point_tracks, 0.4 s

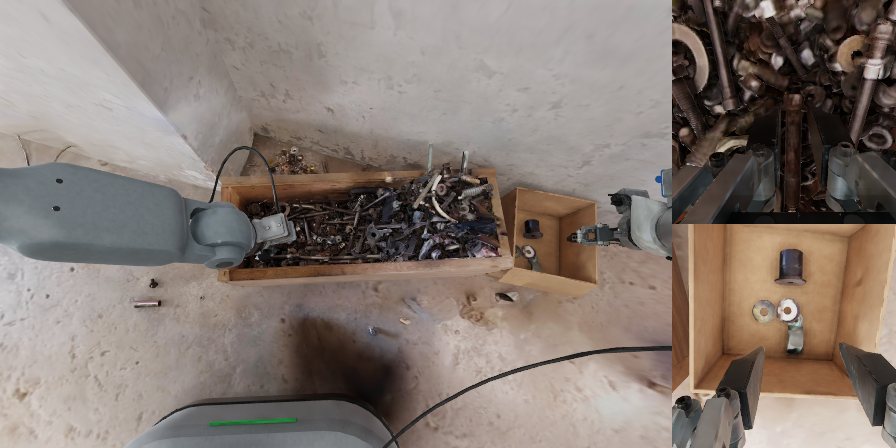R 529 33 665, 10 12 99, 99 4 -10, 51. L -154 40 779, 9 7 99, 25 96 -9, 17. Camera 868, 0 -27 -96
0: (630.6, 234.6, 0.546)
1: (565.7, 238.7, 0.669)
2: (601.5, 240.2, 0.661)
10: (258.6, 238.9, 0.660)
11: (276.3, 247.3, 0.778)
12: (272.8, 233.0, 0.781)

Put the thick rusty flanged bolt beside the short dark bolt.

0: (630.6, 234.5, 0.546)
1: (565.5, 238.6, 0.669)
2: (601.5, 240.1, 0.661)
10: (255.2, 237.1, 0.639)
11: (273.1, 242.7, 0.758)
12: (271.2, 234.7, 0.760)
